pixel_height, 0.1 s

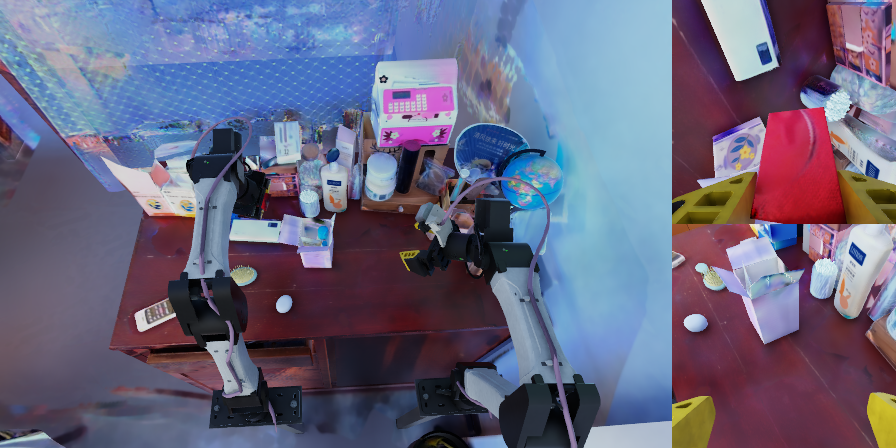R 161 737 396, -75 52 41, 49 1 87, 80. L -187 755 516, 20 92 35, 25 -39 89, 40. Camera 974, -1 86 51, 100 1 0

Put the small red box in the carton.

R413241237500500500501 L279205223484497484460
